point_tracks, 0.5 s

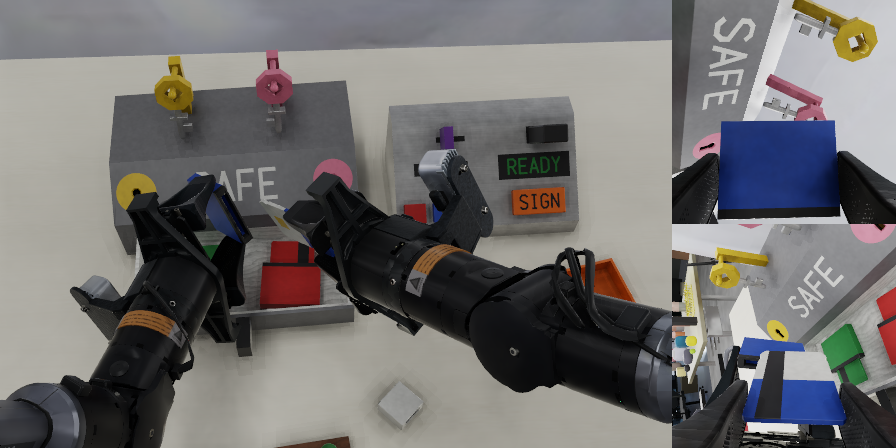R -16 10 628, -62 -24 75, 45 68 58, 47. L -110 -5 689, 23 -68 70, -34 -73 -60, 62. Camera 729, 0 -55 -84
0: (417.8, 277.4, 0.538)
1: (297.9, 207.7, 0.609)
2: (335.1, 262.0, 0.648)
10: (163.3, 319.0, 0.606)
11: (194.7, 183.8, 0.665)
12: (233.8, 250.2, 0.714)

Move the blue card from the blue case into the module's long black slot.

0: (458.4, 219.9, 0.560)
1: (370.1, 201.7, 0.663)
2: (389.1, 213.3, 0.672)
10: (162.7, 317.9, 0.605)
11: (205.8, 199.8, 0.675)
12: (225.6, 233.5, 0.700)
